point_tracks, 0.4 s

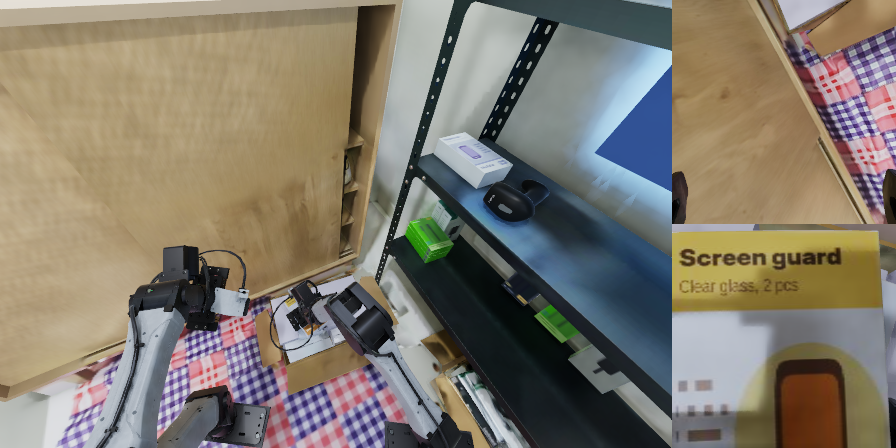R -117 332 1000, -28 31 91, 79 -46 40, 97. L -300 188 678, -2 25 97, -11 96 -25, 98. Camera 1214, 3 -67 -74
0: (311.3, 311.2, 0.890)
1: (292.0, 320.8, 0.976)
2: (317.9, 302.4, 1.023)
10: (196.2, 298.0, 0.562)
11: (214.2, 321.1, 0.663)
12: (224.3, 274.1, 0.693)

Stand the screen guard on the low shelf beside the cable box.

0: (311.3, 311.3, 0.891)
1: (293.9, 319.6, 0.980)
2: (315.9, 303.7, 1.020)
10: (196.2, 297.9, 0.562)
11: (214.2, 321.3, 0.663)
12: (224.3, 273.9, 0.693)
